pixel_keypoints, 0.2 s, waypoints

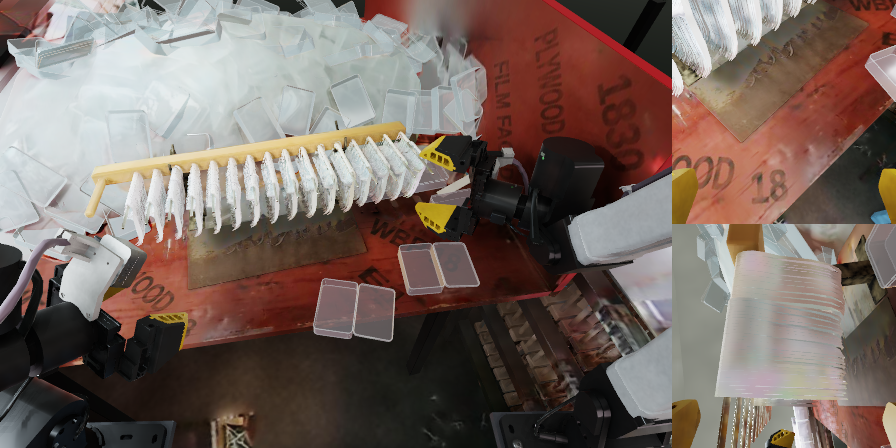R 138 -64 596, -85 -30 43, 6 75 66, 93. L -225 92 472, 43 -15 89, 84 42 -34, 93. Camera 554, 1 -64 -77

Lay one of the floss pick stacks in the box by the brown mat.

R665462520589380515583473520 L203680494348654490283581496
